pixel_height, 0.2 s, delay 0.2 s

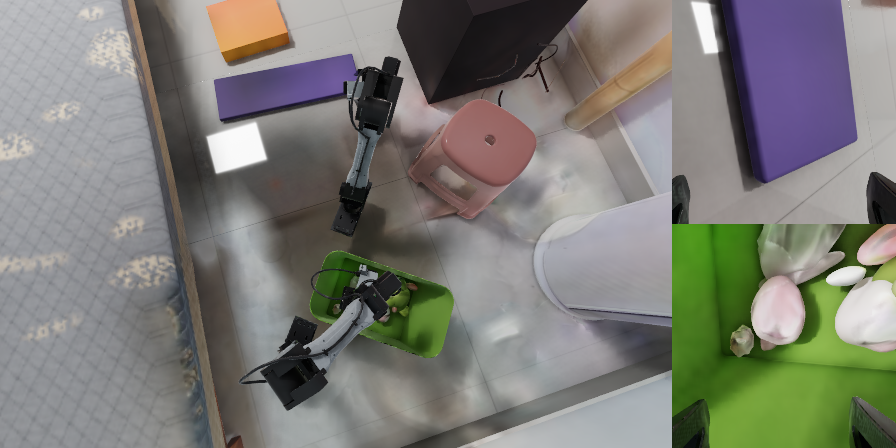R 69 1003 -55, -6 100 -5, 97 5 -23, 68. L 80 1061 737, -50 68 54, -3 -63 77, 86. Camera 1180, 0 98 19, 100 0 0

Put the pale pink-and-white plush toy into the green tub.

R363302281504501494501 L357088119500500500499
